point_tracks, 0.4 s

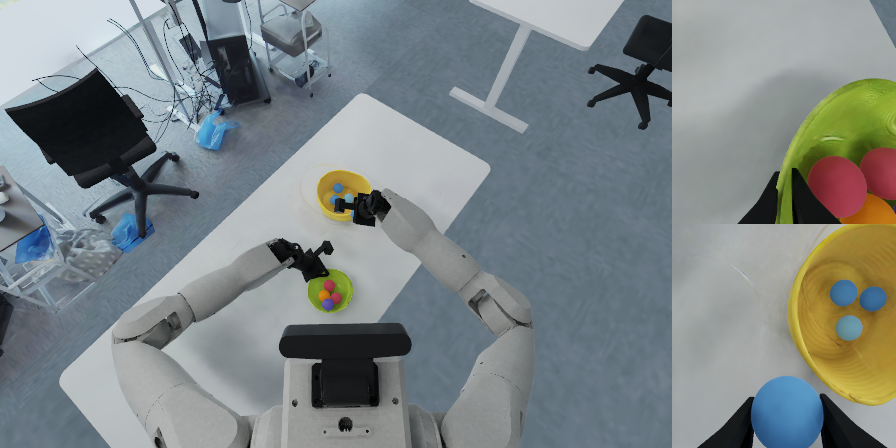R 72 -33 1312, -29 14 95, 9 -98 17, 38. L -36 170 1331, 62 40 67, 34 63 -69, 7. Camera 1322, 0 -47 -88
0: (370.4, 207.9, 1.198)
1: (356.4, 222.6, 1.307)
2: (357.8, 205.8, 1.317)
10: (301.6, 261.6, 1.251)
11: (326.7, 276.2, 1.322)
12: (324.1, 270.5, 1.341)

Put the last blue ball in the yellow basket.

0: (364.8, 199.2, 1.222)
1: (349.7, 209.1, 1.334)
2: (353.8, 194.2, 1.339)
10: (282.3, 268.0, 1.238)
11: (308.6, 281.9, 1.310)
12: (307.0, 277.6, 1.324)
